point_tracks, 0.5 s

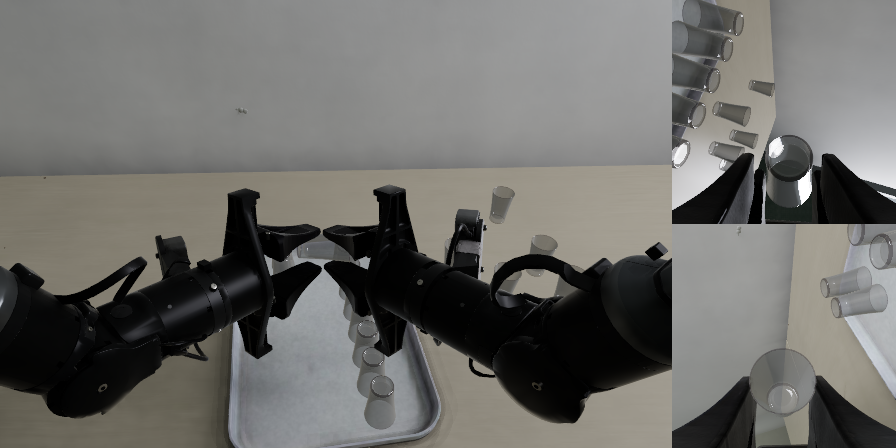R 4 27 465, -65 -27 71, 3 92 38, 32. L -32 28 467, 66 -29 69, -1 -92 -38, 36. Camera 462, -2 -78 -63
0: (434.1, 295.7, 0.379)
1: (339.1, 227.3, 0.455)
2: (340.7, 273.0, 0.475)
10: (203.7, 299.7, 0.384)
11: (303.5, 226.4, 0.456)
12: (305.6, 275.9, 0.478)

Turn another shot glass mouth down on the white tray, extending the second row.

0: (435.2, 297.3, 0.379)
1: (340.2, 230.4, 0.456)
2: (341.6, 273.0, 0.474)
10: (205.4, 296.2, 0.391)
11: (303.8, 227.7, 0.464)
12: (305.4, 272.0, 0.483)
